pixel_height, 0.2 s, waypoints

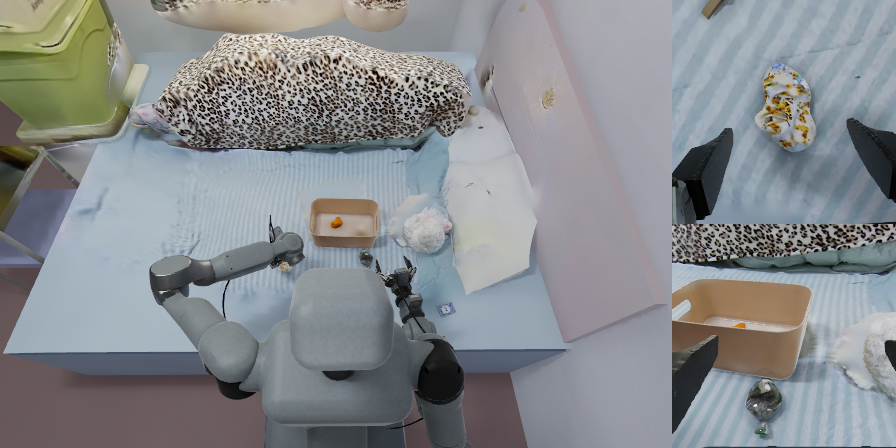R 206 1164 557, -17 26 95, 98 0 17, 100. L -196 1304 611, -17 95 25, 83 0 55, 74. Camera 1383, 1 86 51, 100 -1 0

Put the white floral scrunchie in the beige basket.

L284261070501500501501
